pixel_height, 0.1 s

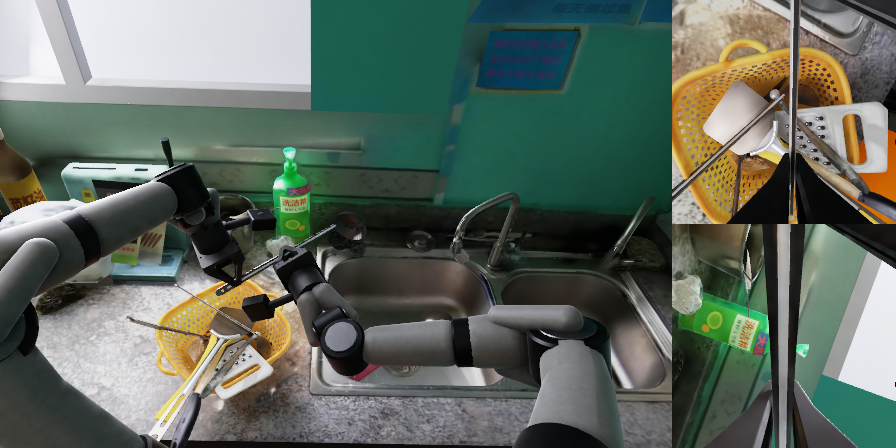R -71 583 598, -41 17 90, -35 -94 1, 11. L -160 607 550, 29 96 -4, 42 -16 -89, 3. Camera 978, 2 65 76, 100 -3 0

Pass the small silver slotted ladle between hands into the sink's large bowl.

R285254395500499500489 L235280371500500500527
